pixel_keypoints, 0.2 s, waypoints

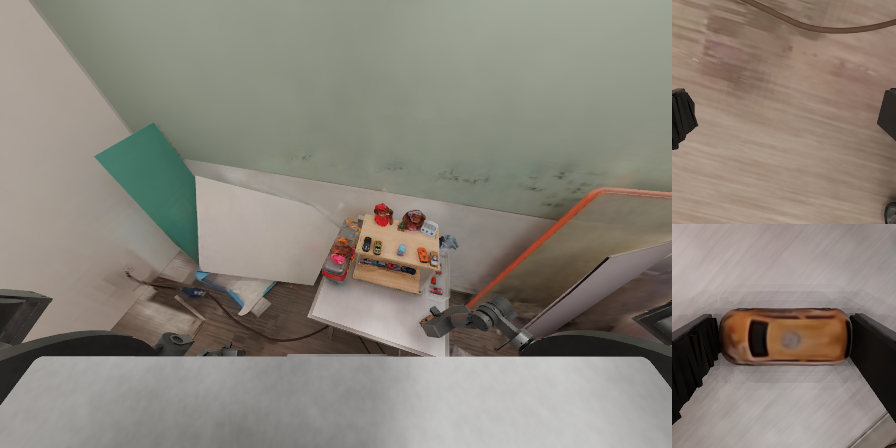R 399 413 936, -14 39 91, 89 -35 29, 64. L -522 661 1116, 1 46 89, 100 -1 -1, 96. Base. Camera 1006, 0 -64 -77

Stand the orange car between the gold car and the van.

R609644499586649501599637497 L388695500409692500389692500
